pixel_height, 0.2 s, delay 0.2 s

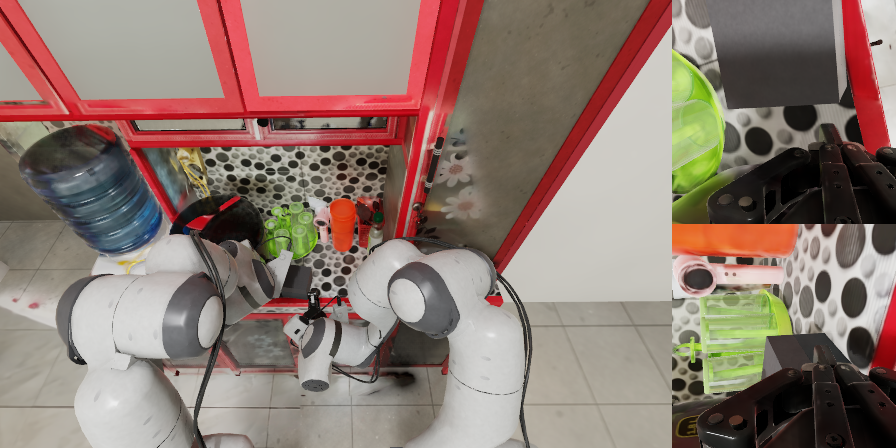R -86 1025 549, -6 35 94, 8 94 -34, 0. L -226 1012 572, 15 95 29, -28 32 -90, 0. Camera 1075, -1 78 63, 100 1 0

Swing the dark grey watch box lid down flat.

R310291051499500500500 L277284066500500500500
